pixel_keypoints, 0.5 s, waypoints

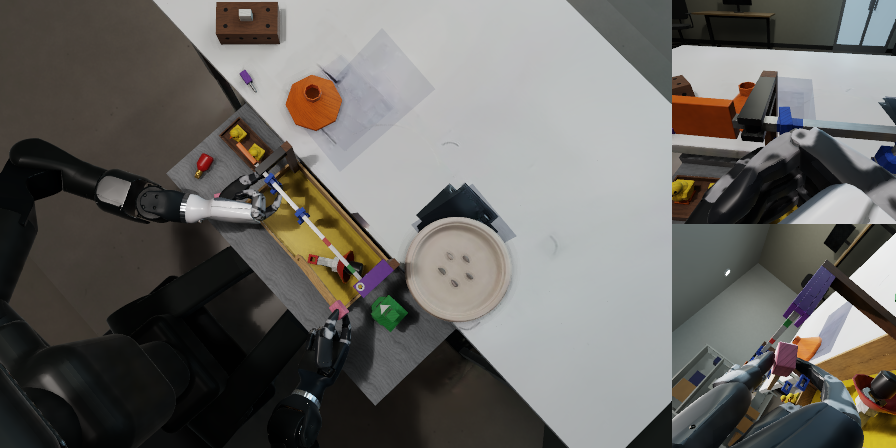R 5 160 961, 13 -99 -8, 61 1 79, 15, tips -10 89 177, -15 127 187, -23 87 125, -40 84 125, -57 84 116. L -122 -84 1007, 65 -66 38, 74 67 -9, 30, tips 21 95 170, 22 150 175, 26 104 118, 46 107 114, 62 108 107. Camera 1102, 0 -10 -100

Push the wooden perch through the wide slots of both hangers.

R469716531479625557481624546t500499500i500500500 L394497500448451500428421500t500500500i500500500
